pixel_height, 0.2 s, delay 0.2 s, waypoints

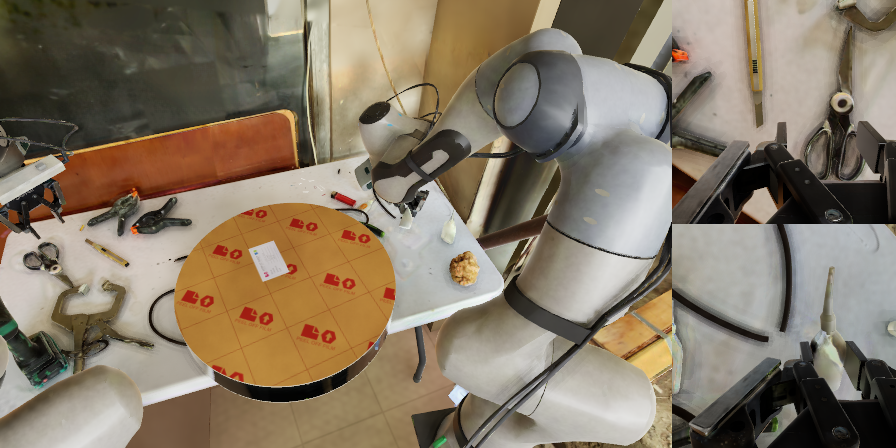R 193 802 795, 33 94 12, 82 -22 -52, 31. L -669 745 679, 11 99 -8, -55 -1 -84, 57. Camera 865, 0 73 68, 100 0 0

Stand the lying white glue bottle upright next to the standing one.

R416199084514520481470 L048227120501501500499
